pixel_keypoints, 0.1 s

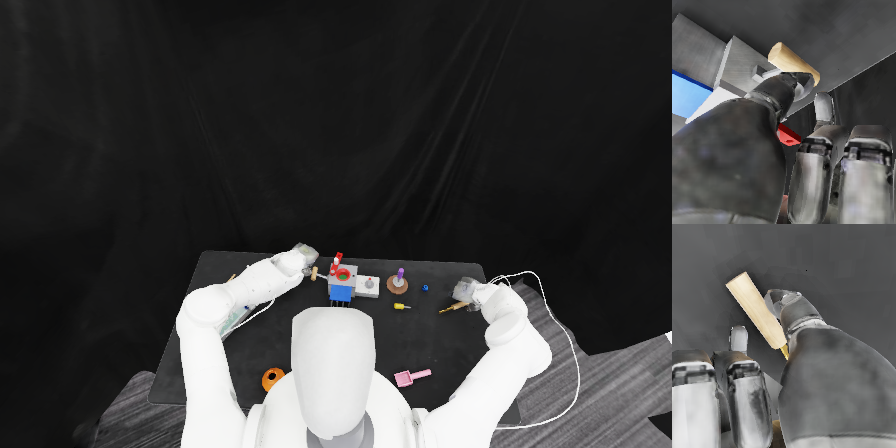R 481 295 1291, 25 49 84, 56 63 -53, 31, tips -35 -74 201, -33 -113 199, -19 -75 100, -1 -79 94, 18 -86 82. L -96 164 1297, 1 50 87, 12 -86 49, 10, tips -39 85 193, -39 103 193, -27 76 99, -7 78 93, 13 87 85. Camera 1209, 0 -64 -77

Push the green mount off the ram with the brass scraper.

R627603506619608508631627503i500500500 L472545500476561498474568502t500500500i500500500
